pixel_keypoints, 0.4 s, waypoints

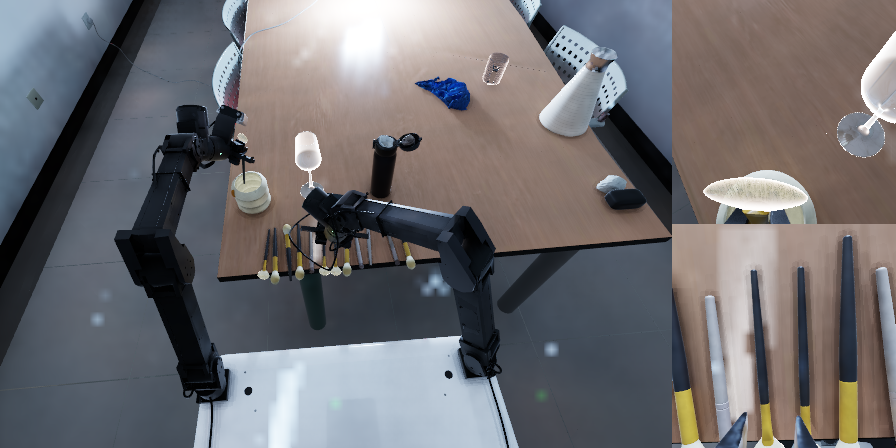R -12 41 947, -12 24 96, 99 13 9, 22. L -248 -198 932, 34 -21 92, 88 42 -23, 8. Camera 881, -2 -57 -82

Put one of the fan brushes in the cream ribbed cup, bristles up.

R499518509490528511508529508 L380377514410384517405382515
